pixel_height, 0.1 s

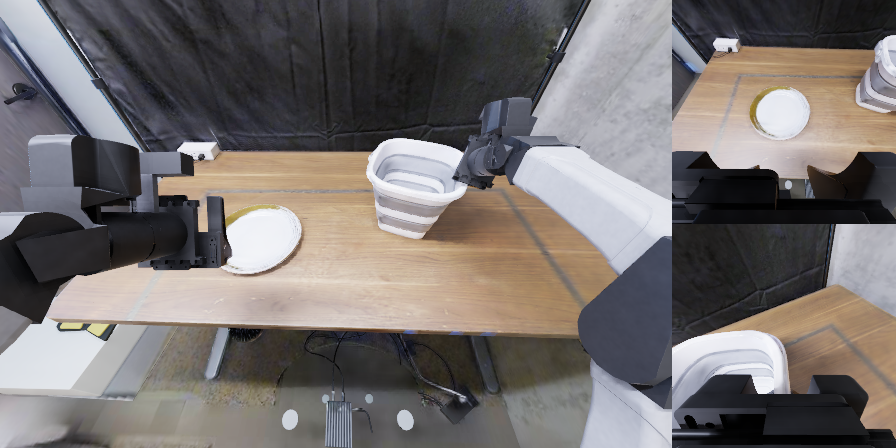R 308 373 492, 23 57 79, 91 16 -38, 19. L -226 330 241, 1 69 72, 100 -1 -1, 74. Camera 544, -1 73 68, 100 2 0

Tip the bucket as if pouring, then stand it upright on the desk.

R458184161500500503481 L206254214500500500500
